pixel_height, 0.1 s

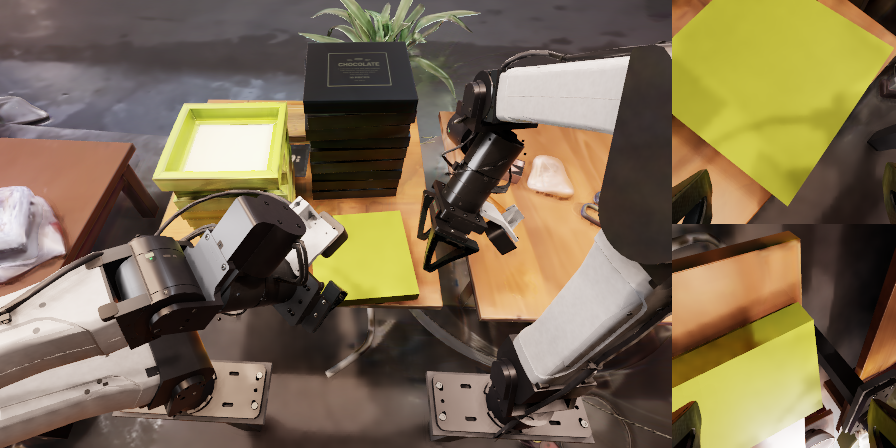R 140 467 285, -38 86 -34, -10 -41 -91, 83. L -28 456 229, 51 75 42, 69 -6 -72, 84. Camera 559, -1 82 58, 100 1 0

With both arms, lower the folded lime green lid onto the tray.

R441237098511500491502 L304285096492497512501
